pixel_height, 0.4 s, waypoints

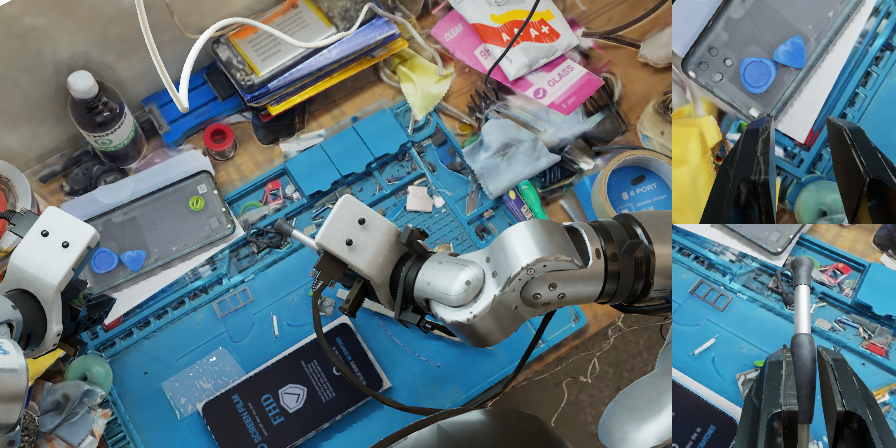R -2 636 180, -62 68 38, 50 -3 87, 14. L -226 641 143, 23 88 41, 88 -1 -47, 29. Camera 697, 0 95 31, 100 0 0

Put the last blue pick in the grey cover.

R239225060500479497486 L062346086519493490501
